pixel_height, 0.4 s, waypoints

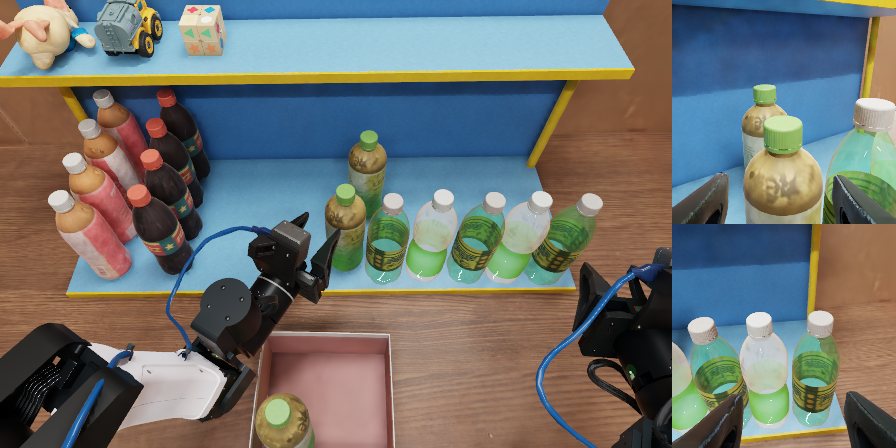R 308 464 243, 8 28 96, 100 0 -8, 50. L -30 535 356, 53 -7 85, 85 1 -53, 50. Camera 741, -1 83 56, 100 1 0

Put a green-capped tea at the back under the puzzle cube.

R611275277500500500501 L344196207501499498501
